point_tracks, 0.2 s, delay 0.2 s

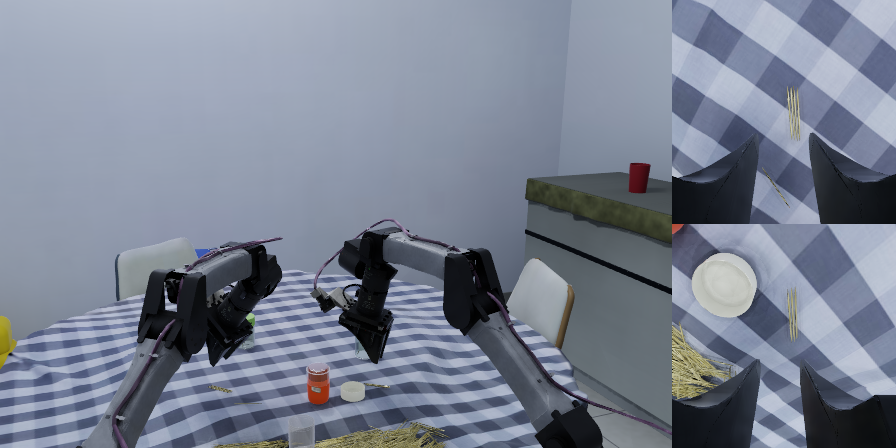R 82 275 1407, -21 93 29, 34 -21 92, 29. L -245 273 1387, -56 67 49, 50 -19 84, 38. Camera 676, 0 -97 -23
0: (388.1, 303.1, 1.372)
1: (371.3, 358.6, 1.385)
2: (377.9, 349.4, 1.430)
10: (247.0, 320.7, 1.328)
11: (227.4, 350.2, 1.411)
12: (209.3, 360.1, 1.363)

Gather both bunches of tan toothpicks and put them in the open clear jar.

0: (383.6, 318.3, 1.391)
1: (367.0, 372.6, 1.405)
2: (373.5, 363.2, 1.449)
10: (237.9, 330.6, 1.353)
11: (226.5, 364.9, 1.433)
12: (207.6, 374.7, 1.387)
